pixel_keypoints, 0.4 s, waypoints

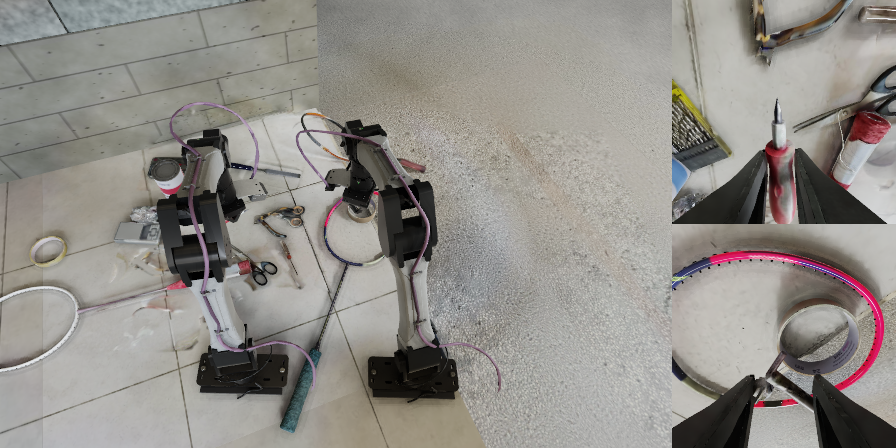R 63 -54 1067, 0 52 85, 36 -80 49, 39. L -265 -22 1020, -1 51 86, 49 75 -44, 18. Camera 970, 2 -51 -86

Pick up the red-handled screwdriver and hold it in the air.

R529422528525468534527459516 L386446500399491504395483496
